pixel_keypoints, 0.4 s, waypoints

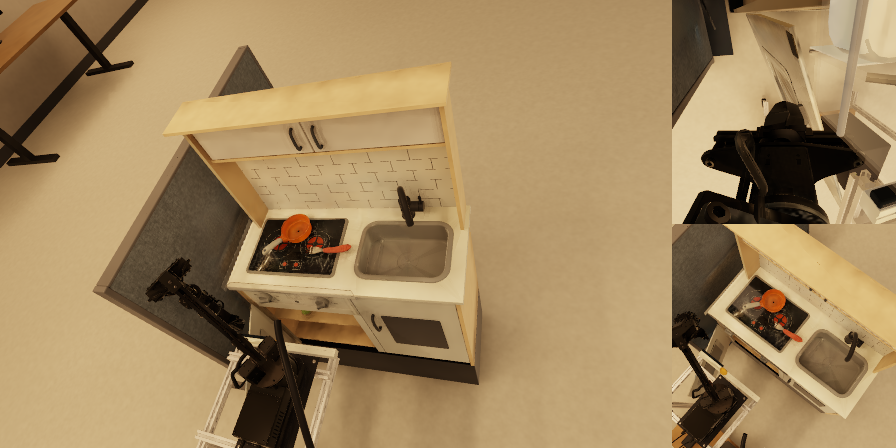R -282 300 1218, 54 63 57, 79 -14 -60, 0. Camera 890, -32 -58 -75

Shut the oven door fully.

R376624505403656504407656504
